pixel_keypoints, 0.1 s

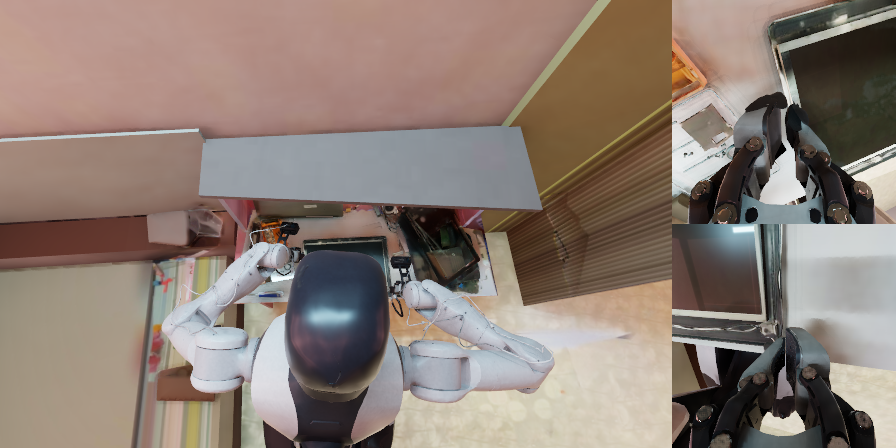R 228 244 1296, -18 7 98, 98 1 18, 0. L -141 123 1337, 32 7 94, 94 8 -33, 0. Camera 1342, 0 -33 -95

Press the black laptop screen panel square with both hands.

R580594467560585467575584473 L440543461462541460448537470
